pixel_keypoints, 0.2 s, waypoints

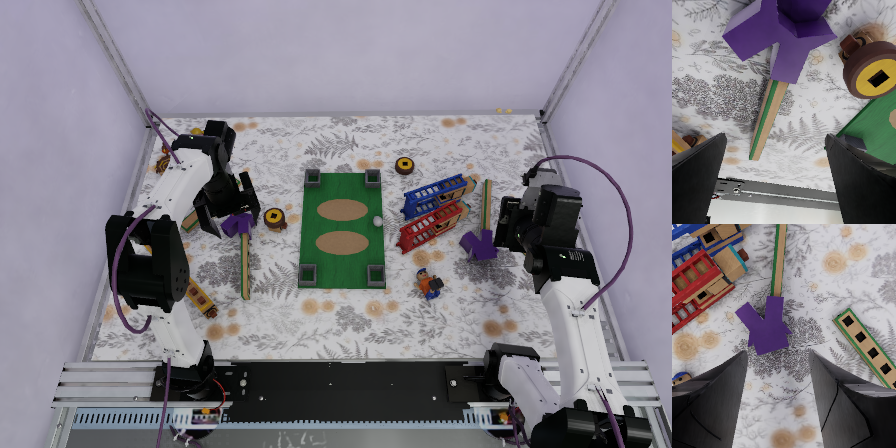R 359 11 882, 10 -35 93, 99 9 -7, 48. L -228 3 980, 1 42 91, 93 -35 15, 80. Camera 944, -1 -51 -86

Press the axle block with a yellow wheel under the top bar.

R693545503655508503692512503 L405458510437481511392501511
